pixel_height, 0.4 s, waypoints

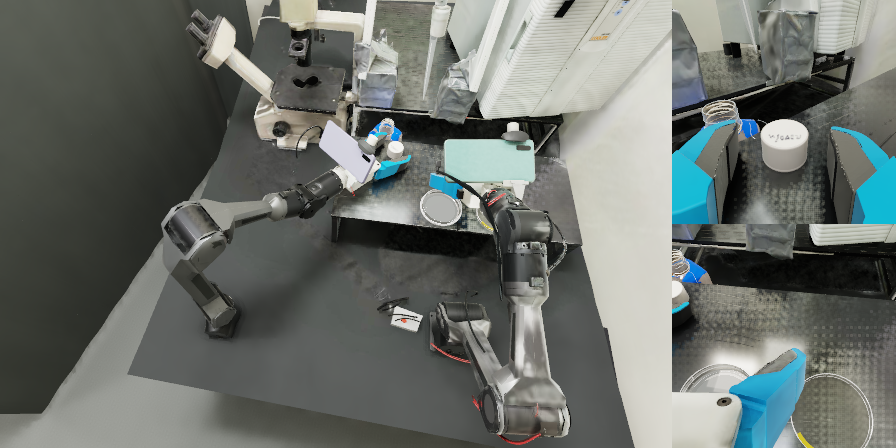R 294 666 466, 5 66 75, 100 0 -7, 109. L 171 733 615, 72 19 66, 67 1 -74, 77. Camera 907, 2 88 47, 100 -2 0

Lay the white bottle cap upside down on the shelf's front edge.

R459179243501500500502 L397146179502500498485
